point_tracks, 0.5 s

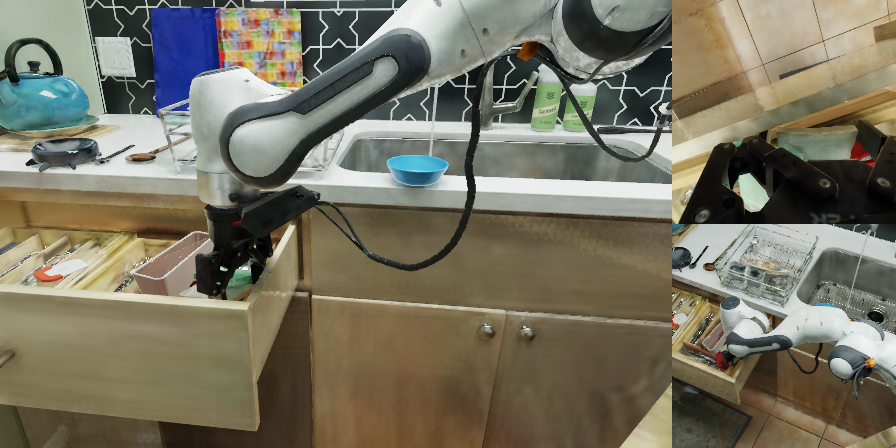R -151 120 749, 3 93 38, -48 34 -81, 89. Camera 271, 0 -92 -39
0: (233.4, 230.0, 0.703)
1: (262.1, 283.9, 0.793)
2: (218.3, 316.1, 0.705)

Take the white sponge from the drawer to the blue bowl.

0: (231.5, 230.8, 0.704)
1: (258.9, 284.2, 0.795)
2: (215.3, 316.4, 0.707)
